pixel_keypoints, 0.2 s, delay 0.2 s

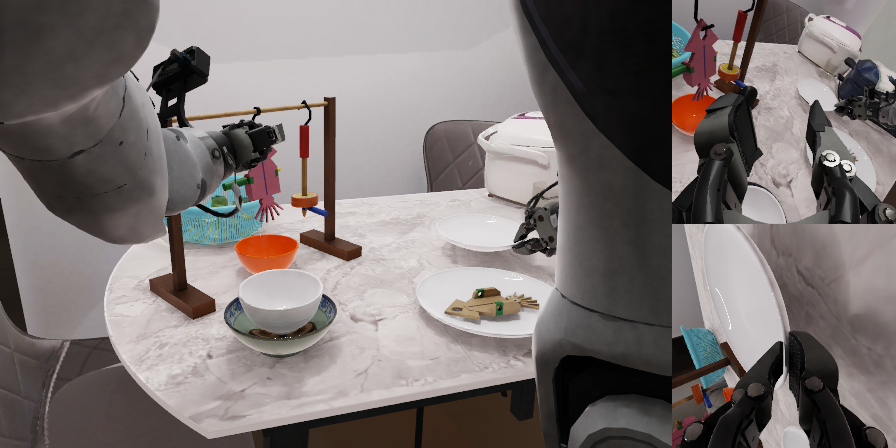R 341 34 1022, -38 34 86, 40 90 -18, 3. L -92 -111 709, 36 -31 88, 86 -26 -45, 34. Camera 407, 0 -95 -32

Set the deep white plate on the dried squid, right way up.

R749478457686513444692526447 L377400500444362502414381499
